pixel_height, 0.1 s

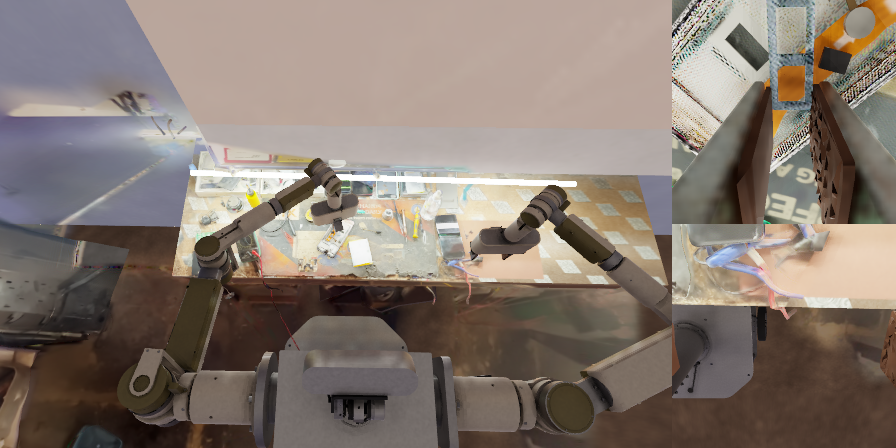R 434 1121 336, 2 100 1, 100 -2 1, 84. L -18 1287 498, 0 100 0, -96 0 -28, 14. Camera 1314, -1 93 36, 100 1 0

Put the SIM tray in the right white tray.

R488255193 L335221056500500500495
